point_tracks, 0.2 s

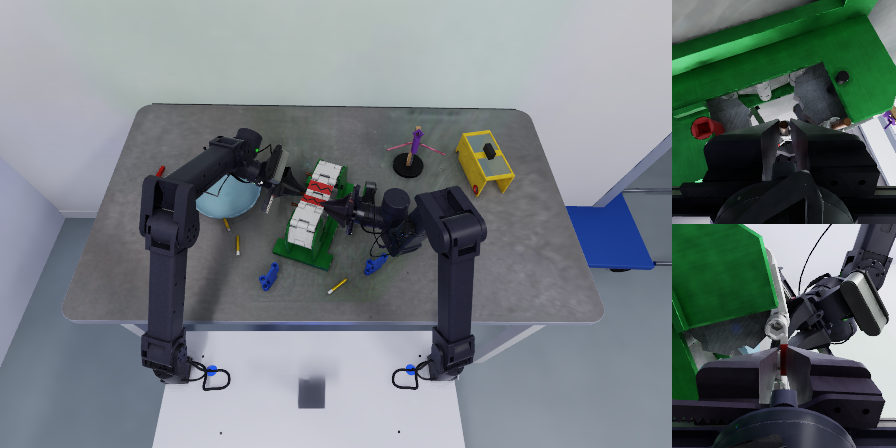R -30 -49 970, -97 -24 10, 10 -69 -72, 6. L -93 -84 1002, 83 35 44, 31 -94 17, 7. Camera 928, 2 -52 -85
0: (369.6, 215.9, 0.957)
1: (323.8, 208.4, 0.979)
2: (324.5, 201.1, 0.961)
10: (259.6, 173.9, 0.950)
11: (302.5, 187.8, 1.004)
12: (299.2, 197.1, 1.000)

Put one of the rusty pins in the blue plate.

0: (369.6, 216.0, 0.957)
1: (323.9, 207.7, 0.977)
2: (324.4, 202.0, 0.963)
10: (254.9, 172.6, 0.951)
11: (297.6, 187.8, 1.005)
12: (295.1, 194.7, 1.002)
